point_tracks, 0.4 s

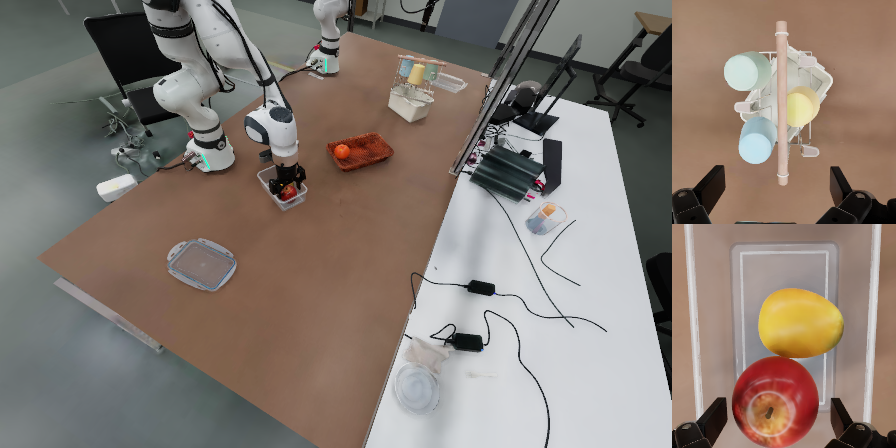R -190 -125 1081, -7 58 81, 78 -48 41, 87. L 418 -932 1271, -7 58 81, -34 75 -57, 88. Camera 868, 7 -59 -81
0: (286.9, 171.2, 0.983)
1: (277.7, 198.9, 1.059)
2: (300.2, 187.6, 1.103)
10: (432.9, -3.9, 1.174)
11: (421.9, 32.1, 1.240)
12: (425.4, 24.6, 1.302)

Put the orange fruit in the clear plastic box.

0: (283.9, 150.5, 0.911)
1: (274.0, 181.9, 0.986)
2: (298.5, 170.5, 1.030)
10: (433.0, -3.8, 1.174)
11: (421.9, 32.1, 1.240)
12: (425.5, 24.5, 1.302)
